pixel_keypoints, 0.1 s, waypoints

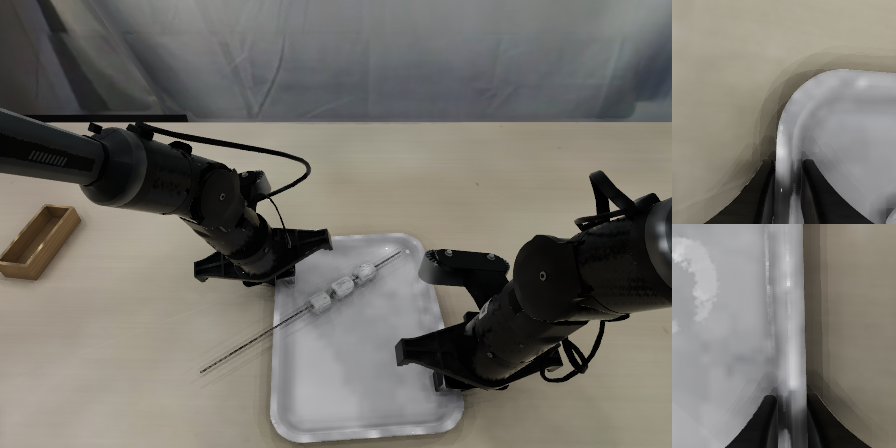R 123 166 503, -22 58 78, 97 10 20, 14. L -71 66 606, 21 43 88, 96 -24 -11, 14. Camera 491, -2 -71 -71

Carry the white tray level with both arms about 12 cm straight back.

R686602392612687416630687411 L403456414450526429435532427
